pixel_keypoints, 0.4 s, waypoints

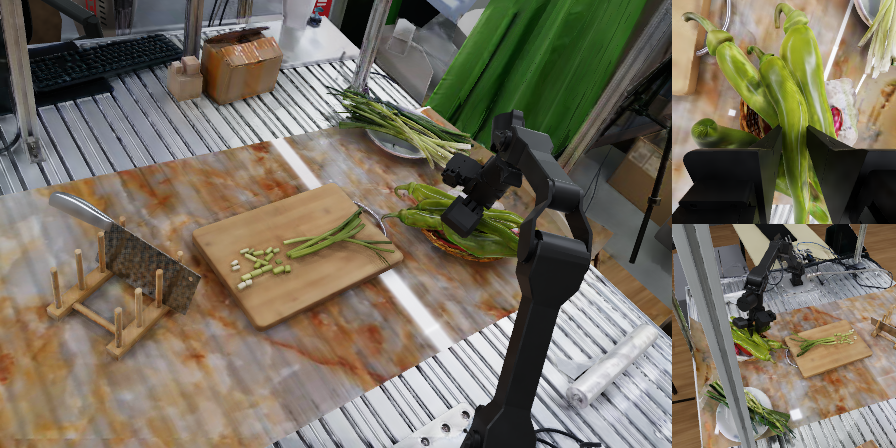R 256 -24 1137, -22 41 88, 62 -64 45, 21. Camera 804, 23 -68 -69

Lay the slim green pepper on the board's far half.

R662418471628473475638457473
